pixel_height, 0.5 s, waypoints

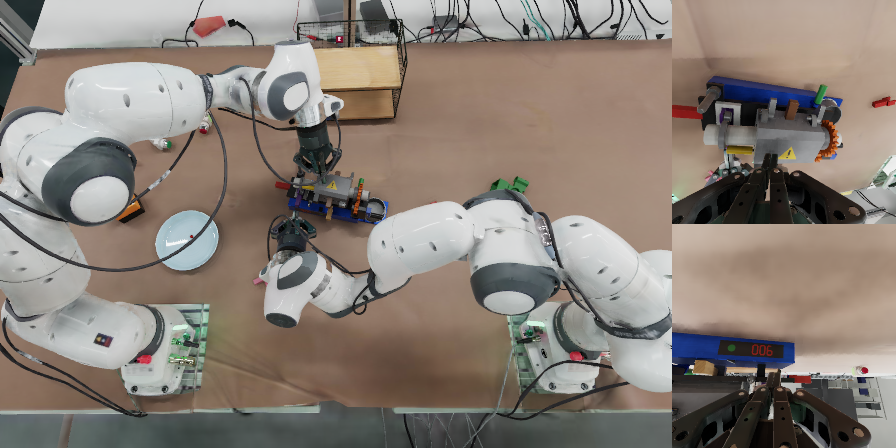R -136 983 372, -2 49 87, -100 1 -3, 0. L -53 892 443, 13 88 -46, 99 -14 1, 0. Camera 1055, -2 94 33, 100 2 0

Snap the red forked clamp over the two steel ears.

R296214072500501500499 L323180154501500499500
